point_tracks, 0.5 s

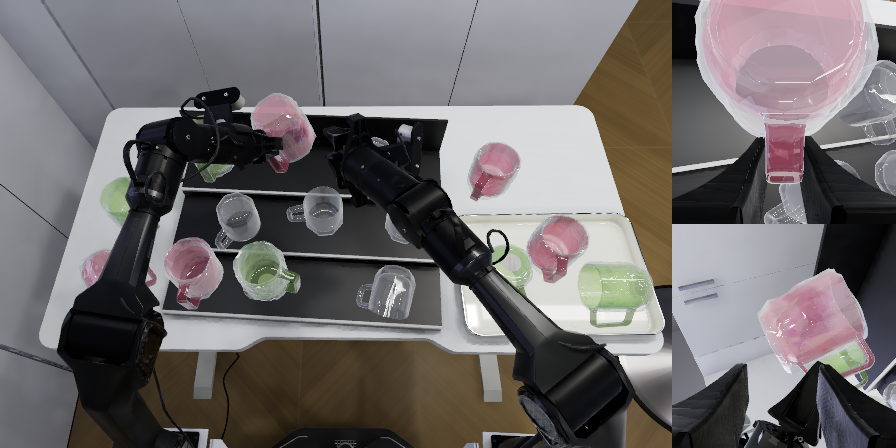R -3 -125 721, -50 -50 71, 6 80 60, 37. L -121 -133 808, 45 -10 89, 89 -1 -45, 18. Camera 881, -2 -46 -89
0: (377.4, 177.2, 0.636)
1: (333.1, 127.8, 0.703)
2: (335.3, 160.8, 0.738)
10: (221.8, 144.9, 0.701)
11: (276.4, 147.7, 0.799)
12: (258.7, 149.4, 0.816)

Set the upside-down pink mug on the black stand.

0: (377.4, 177.2, 0.636)
1: (333.1, 127.9, 0.703)
2: (335.3, 160.6, 0.738)
10: (219.9, 142.9, 0.702)
11: (280.7, 140.4, 0.787)
12: (273.6, 145.6, 0.800)
